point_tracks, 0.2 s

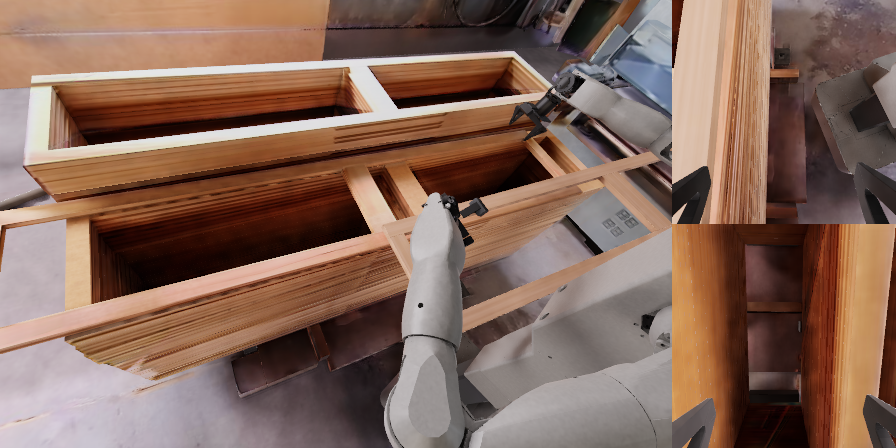R 726 -372 1284, -42 57 70, -38 -81 44, 90. L 331 26 932, 42 28 86, 38 81 -45, 89. Base. Camera 1775, 17 -55 -82
0: (545.8, 104.9, 1.200)
1: (528.1, 139.8, 1.260)
2: (510.7, 120.7, 1.309)
10: (445.7, 221.2, 0.829)
11: (461.7, 249.1, 0.908)
12: (441.3, 217.9, 0.956)
base: (0.000, 0.000, 0.000)

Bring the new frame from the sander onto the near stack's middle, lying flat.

0: (556.0, 105.6, 1.206)
1: (537.6, 140.3, 1.266)
2: (520.1, 121.1, 1.314)
10: (459.6, 223.0, 0.839)
11: (474.2, 250.8, 0.917)
12: (453.2, 219.7, 0.967)
